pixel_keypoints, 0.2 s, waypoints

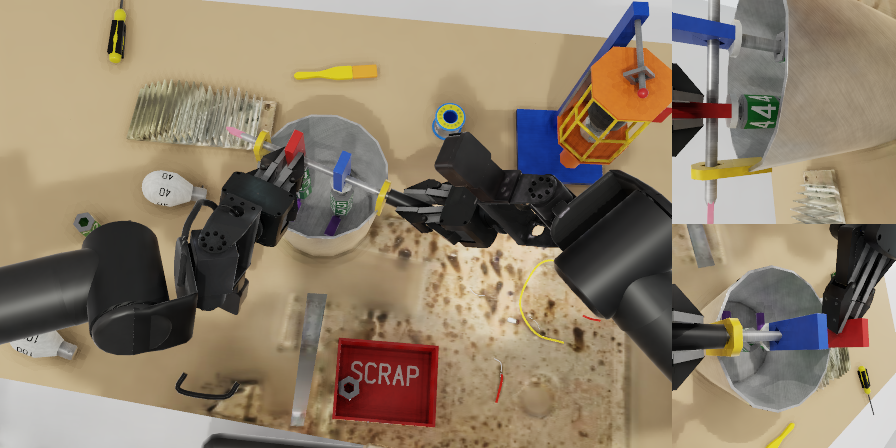R 100 -24 948, -67 -5 74, 40 -87 30, 20. L -60 -77 938, 36 -61 71, -91 -40 12, 12. Camera 1087, 0 -27 -96

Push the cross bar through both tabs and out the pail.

R654477500574483503580463497 L409495502444405501457414503
